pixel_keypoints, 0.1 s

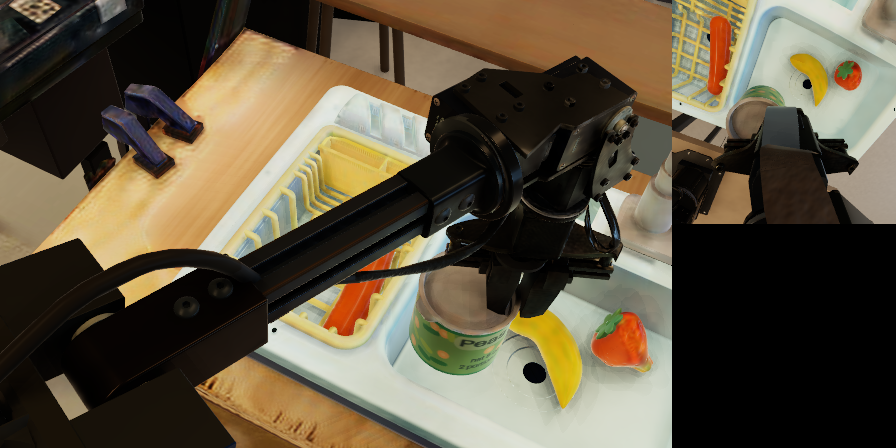R 113 42 522, -3 62 79, 100 9 -3, 9. Camera 597, 0 -60 -80

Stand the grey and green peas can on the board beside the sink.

R680340478631543484662543486
